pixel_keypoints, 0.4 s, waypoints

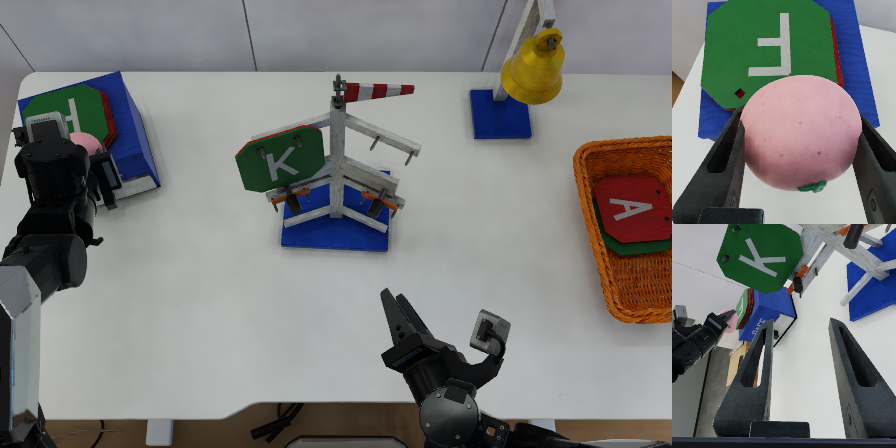R 72 94 817, -36 -78 51, 53 28 80, 36. L -357 -97 948, -24 -56 80, 96 -26 11, 59. Camera 1035, 0 -36 -93

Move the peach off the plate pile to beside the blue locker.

R603753500548609498571625502 L280584590301503582257524584
